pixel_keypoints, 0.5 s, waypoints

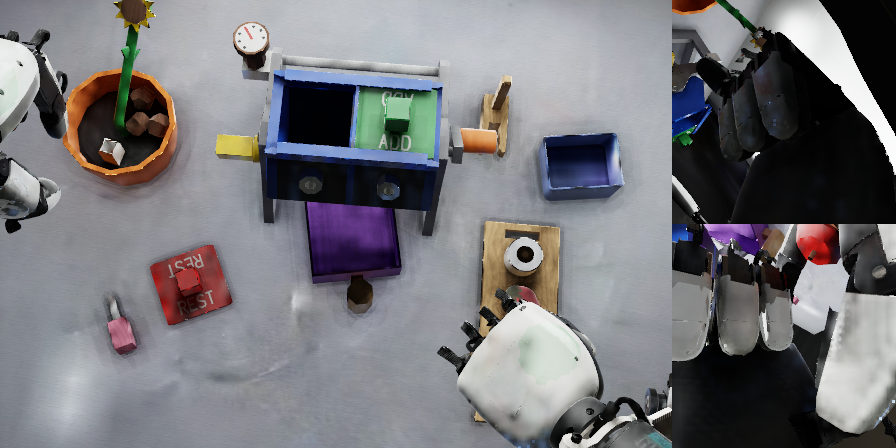R 161 141 789, -21 42 88, 64 74 -20, 20, tips 44 96 67, 46 49 73, 27 74 5, 40 74 -9, 51 73 -27. L -230 -53 742, 70 25 67, 9 -96 27, 36, tips 35 -104 70, 35 -42 72, 12 -75 5, 24 -76 -10, 38 -78 -26. Camera 890, 0 -27 -96

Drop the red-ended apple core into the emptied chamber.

R647394392567477403587502414t500500500 L103327500222347501209457499t500501500i500500500
